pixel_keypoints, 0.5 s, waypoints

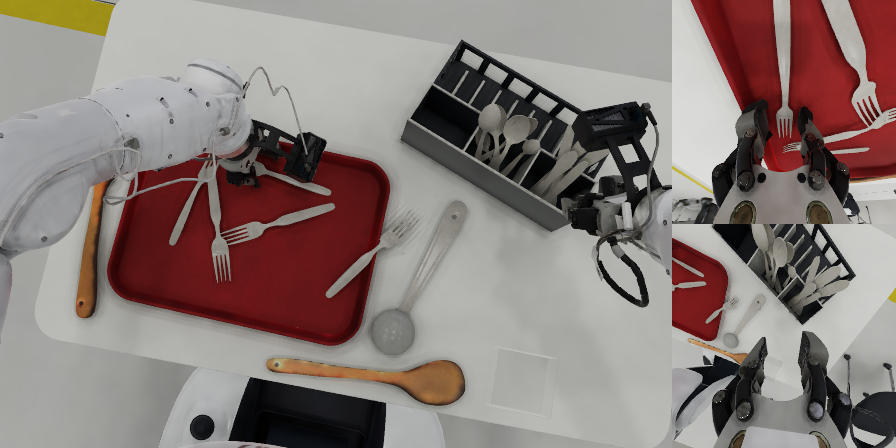R 308 -27 781, -16 -19 97, 97 -21 12, 45. L -125 -92 1013, 17 22 96, -33 93 -16, 38. Camera 998, 0 -17 -99

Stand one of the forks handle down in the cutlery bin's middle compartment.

R808500502721481501772464502 L399377501420425504424408498
